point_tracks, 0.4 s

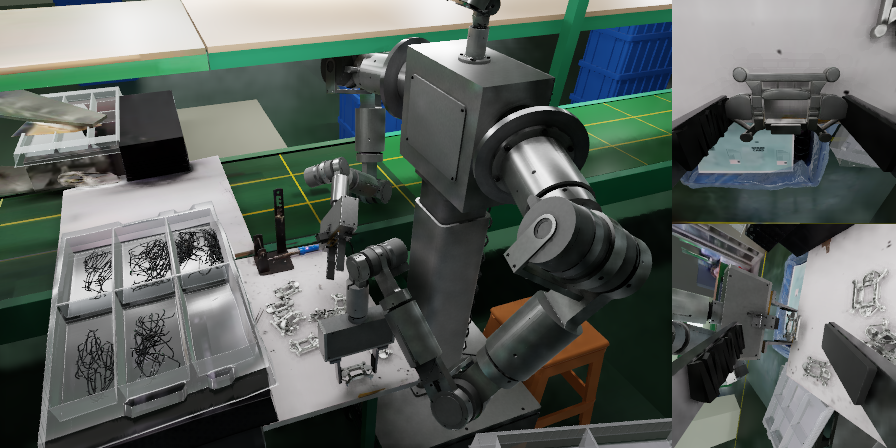R -2 114 1232, -6 89 -44, -35 40 85, 57. L 47 341 1162, 1 85 53, 94 -19 28, 79. Camera 985, 0 -83 -56
0: (337.7, 226.5, 1.285)
1: (340.7, 265.2, 1.199)
2: (329.7, 275.3, 1.265)
10: (356.9, 333.4, 1.099)
11: (376.2, 365.9, 1.176)
12: (336.2, 377.6, 1.148)

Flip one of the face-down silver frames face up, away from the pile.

0: (337.7, 226.5, 1.285)
1: (340.6, 265.2, 1.199)
2: (329.6, 275.3, 1.265)
10: (356.7, 342.5, 1.112)
11: (374.0, 374.5, 1.188)
12: (338.9, 385.1, 1.163)
